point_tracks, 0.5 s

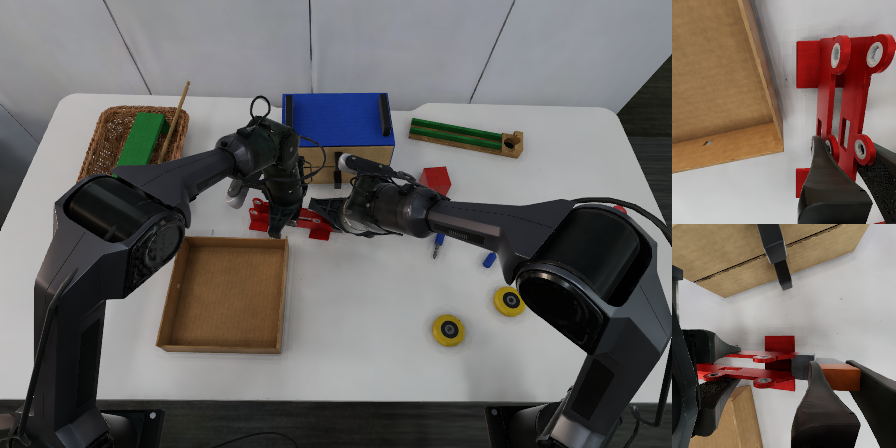R 29 -6 737, -9 10 99, 96 28 6, 27. L -85 -20 771, 3 46 89, 22 -87 44, 27. Camera 733, 3 -47 -88
0: (361.2, 212.5, 0.618)
1: (339.4, 217.3, 0.735)
2: (363.4, 224.2, 0.738)
10: (283.1, 179.6, 0.664)
11: (295.5, 203.6, 0.781)
12: (289.0, 224.4, 0.760)

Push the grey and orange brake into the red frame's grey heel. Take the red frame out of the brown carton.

0: (354.4, 211.3, 0.619)
1: (342.0, 218.7, 0.738)
2: (352.3, 221.6, 0.739)
10: (286.0, 179.3, 0.663)
11: (295.4, 209.3, 0.775)
12: (292.6, 218.1, 0.766)
